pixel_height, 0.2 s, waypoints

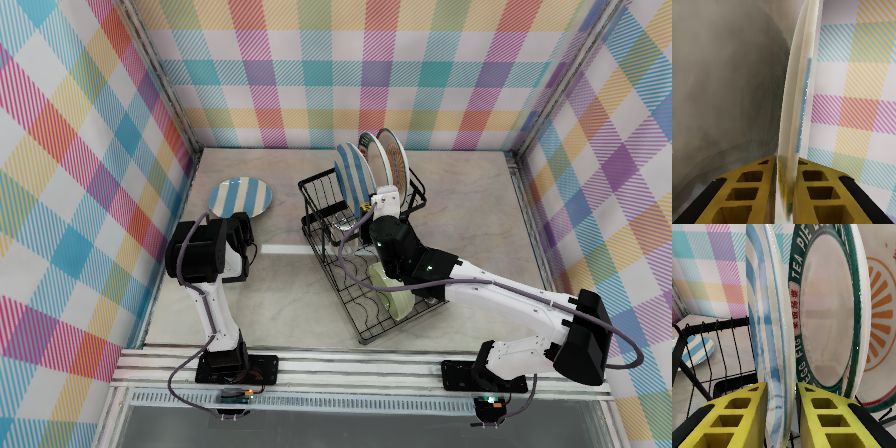R 82 659 454, -18 27 95, 98 -1 19, 18. L -297 923 596, -11 37 92, -4 -93 37, 7. Camera 962, -1 85 53, 100 1 0

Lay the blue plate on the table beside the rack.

R377203309501501502482 L244226013486499498513
